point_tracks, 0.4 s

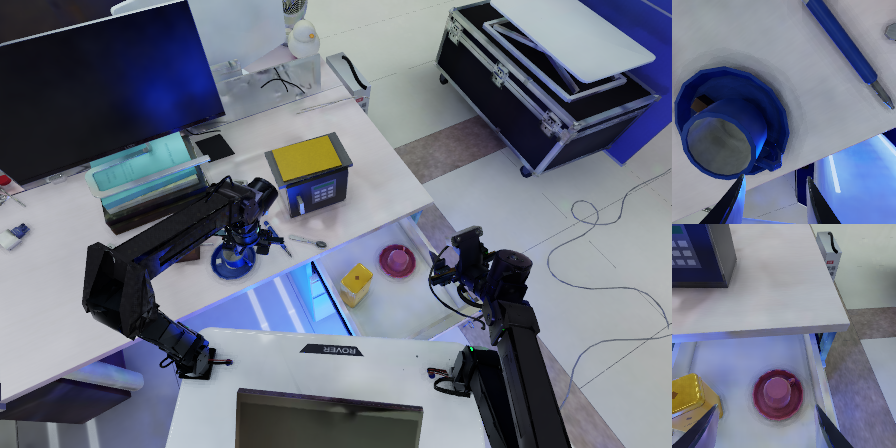R 250 63 814, -35 -45 82, 92 -33 22, 55. L -212 64 858, -14 42 89, 98 15 9, 36. Camera 873, 2 -50 -87
0: (478.4, 280.7, 0.716)
1: (429.2, 256.4, 0.806)
2: (456.7, 245.4, 0.823)
10: (245.4, 230.1, 0.751)
11: (261.2, 251.7, 0.860)
12: (238.3, 248.4, 0.856)

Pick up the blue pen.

0: (478.4, 280.7, 0.716)
1: (429.2, 256.4, 0.807)
2: (456.6, 245.5, 0.823)
10: (277.0, 234.1, 0.796)
11: (280.7, 233.5, 0.918)
12: (261.0, 241.1, 0.902)
